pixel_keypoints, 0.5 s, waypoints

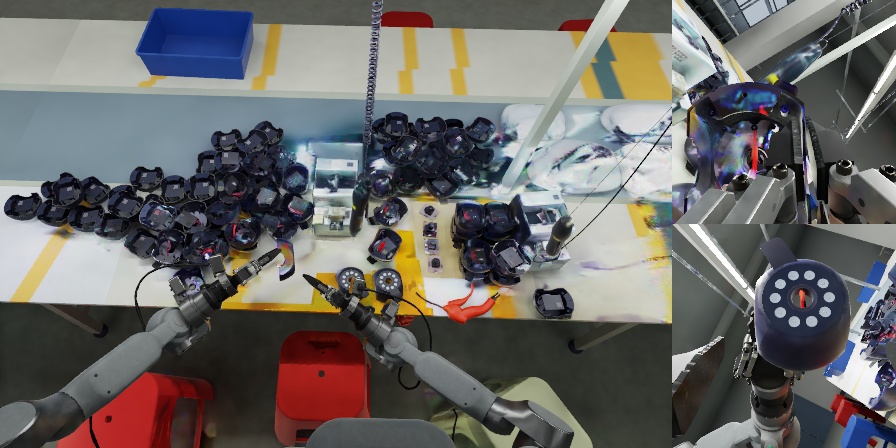R -77 126 1055, -81 -58 -7, -14 8 99, 99. L -138 65 1016, 82 -55 16, 15 -8 -99, 5. Camera 1148, 0 -49 -87

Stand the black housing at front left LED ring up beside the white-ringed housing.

R506616499468575495465572502 L399585499442541502442541495
